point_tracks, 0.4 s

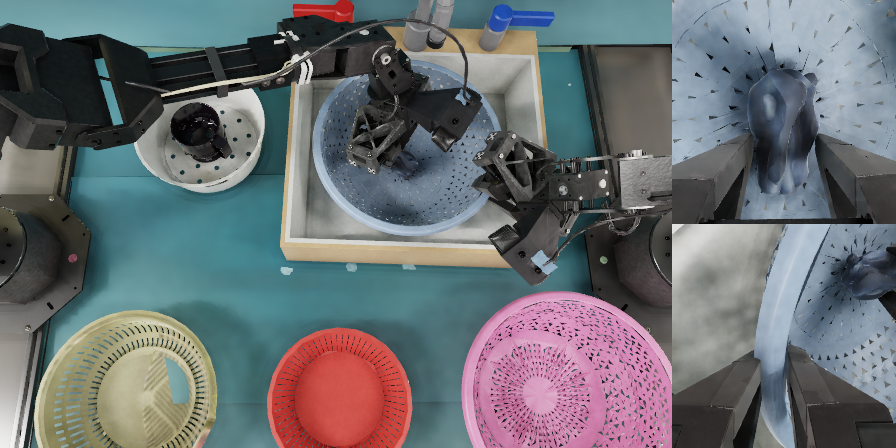R 202 -50 622, -42 -5 91, -71 -60 -36, 7. L 90 -104 682, 23 46 86, -55 79 -28, 32. Camera 677, 0 -28 -96
0: (558.7, 184.7, 0.513)
1: (489.1, 193.8, 0.627)
2: (477.2, 181.1, 0.617)
10: (384.7, 99.4, 0.580)
11: (386.6, 168.3, 0.675)
12: (404.3, 142.3, 0.690)

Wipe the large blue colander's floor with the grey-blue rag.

0: (557.9, 185.9, 0.515)
1: (487.6, 193.3, 0.627)
2: (478.8, 184.2, 0.620)
10: (392.3, 107.3, 0.595)
11: (418.5, 163.8, 0.685)
12: (425.2, 153.2, 0.688)
